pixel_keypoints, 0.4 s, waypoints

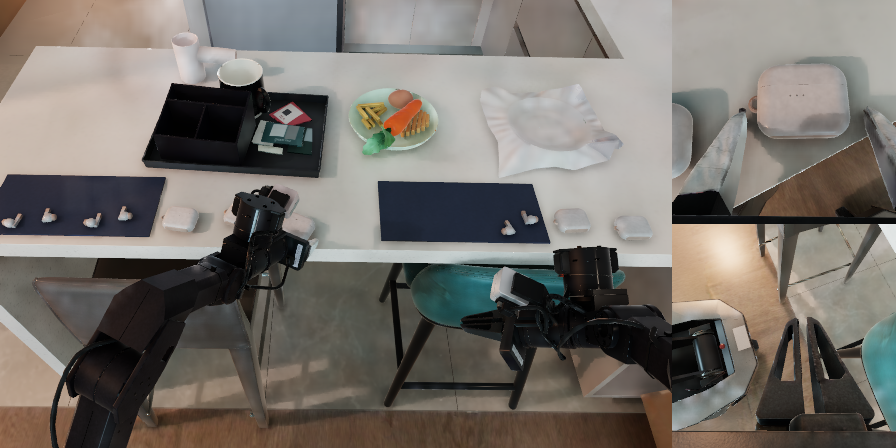R 198 150 751, -78 12 62, 35 -74 57, 8. L -78 17 918, 34 -24 91, 90 36 -25, 79. Camera 751, 2 -61 -79

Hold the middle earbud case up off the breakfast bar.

R716652500631663500634639500 L426541502468521509447507495
